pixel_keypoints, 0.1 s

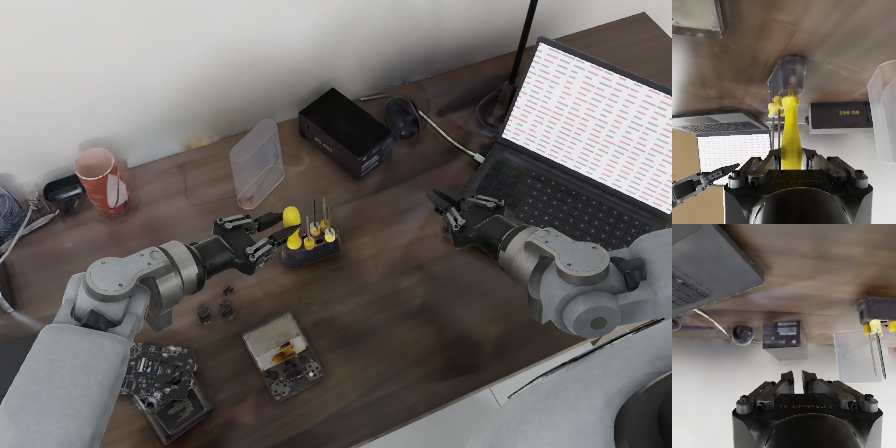R 148 -43 1003, -50 -42 76, -83 47 -29, 11. L -70 -2 1004, 71 -34 62, -65 -65 40, 24. Camera 971, 0 -53 -85

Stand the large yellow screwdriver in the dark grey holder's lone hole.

R651508500607450501588466499 L390545506447492504460512508
